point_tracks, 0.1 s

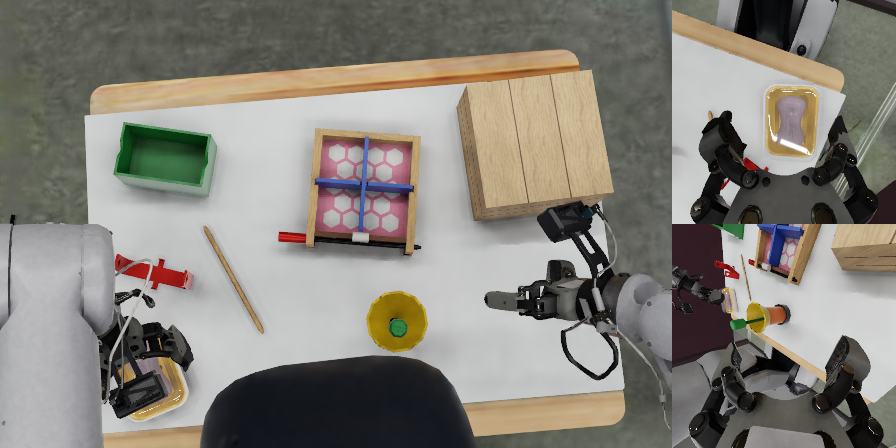R 236 84 1157, -65 -9 75, 75 -17 63, 120. L -267 220 1253, 33 63 71, -89 46 0, 120. Camera 1345, 0 -17 -99
0: (594.5, 302.0, 1.067)
1: (480.7, 299.7, 1.113)
2: (546.8, 276.7, 1.202)
10: (106.4, 332.7, 1.168)
11: (105.8, 400.5, 1.253)
12: (192.7, 355.7, 1.253)

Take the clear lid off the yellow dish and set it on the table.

0: (594.4, 302.1, 1.067)
1: (480.4, 300.0, 1.113)
2: (547.0, 276.6, 1.202)
10: (104.8, 333.2, 1.170)
11: (100.1, 399.7, 1.255)
12: (188.9, 358.1, 1.257)
